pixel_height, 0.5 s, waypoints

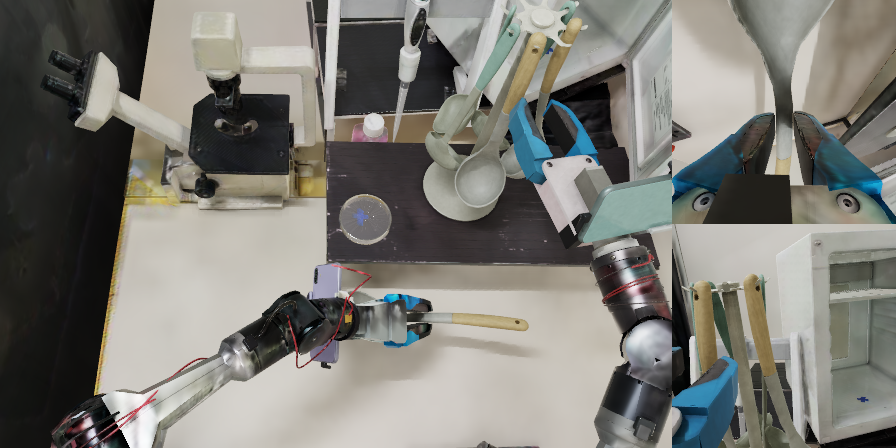R 269 543 418, -18 -3 98, 98 9 19, 35. L 180 899 254, 62 75 24, 0 -30 95, 16. Camera 1046, 3 90 43, 100 -3 0

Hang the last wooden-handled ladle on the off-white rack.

R502151478491486519507 L414279233472474467484
